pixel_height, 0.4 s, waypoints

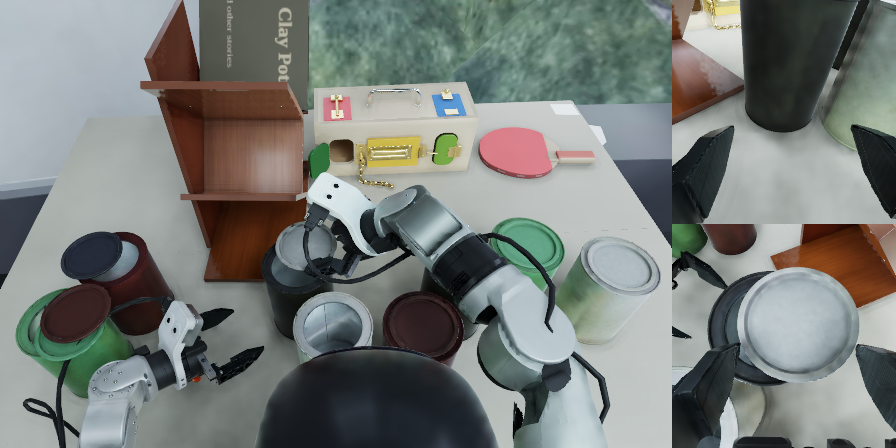R -33 512 396, -65 70 30, 42 1 91, 79. L -153 600 318, 77 26 59, 63 -11 -77, 81. Camera 674, -2 76 65, 100 3 0

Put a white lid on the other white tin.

R350287176499501500495 L242331074
